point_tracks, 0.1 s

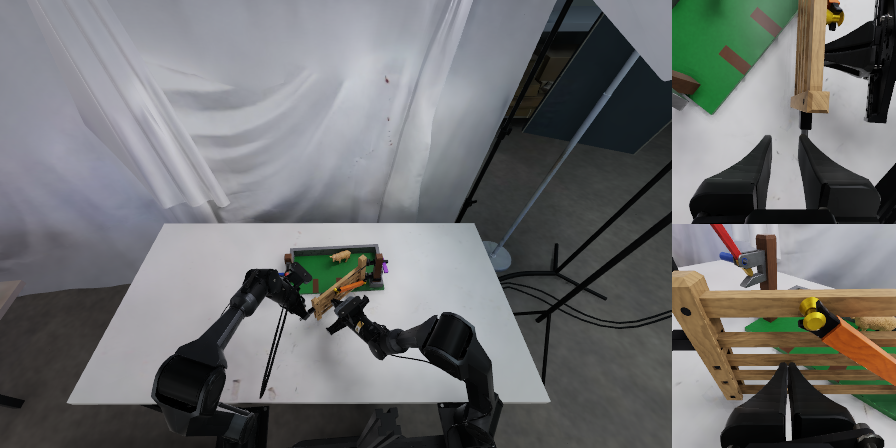R -3 262 937, -59 -30 75, 76 -52 39, 0. L -113 243 863, 29 49 83, 67 52 -53, 24. Camera 967, -1 -66 -75
0: (358.8, 323.2, 0.848)
1: (332.9, 304.8, 0.933)
2: (337.5, 301.0, 0.941)
10: (281.5, 292.3, 0.764)
11: (303.3, 308.4, 0.852)
12: (294.7, 298.9, 0.875)

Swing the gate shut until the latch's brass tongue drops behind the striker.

0: (358.9, 323.2, 0.847)
1: (332.9, 304.8, 0.933)
2: (337.5, 301.1, 0.941)
10: (264.6, 297.1, 0.772)
11: (292.4, 306.9, 0.863)
12: (283.6, 298.4, 0.885)
